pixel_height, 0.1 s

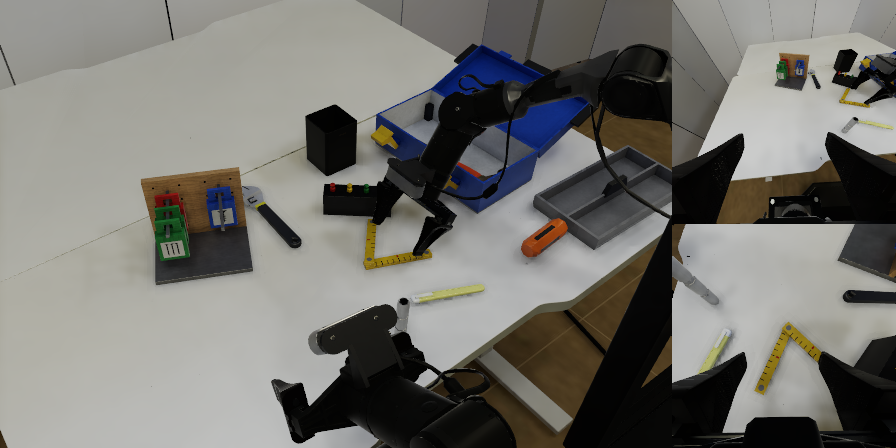R 105 750 782, -44 83 -35, -62 1 79, 90. L -11 575 394, -49 53 69, 84 7 55, 100. Camera 803, 0 68 73, 100 0 0

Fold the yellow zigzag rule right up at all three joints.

R392232057491482512501 L326368228
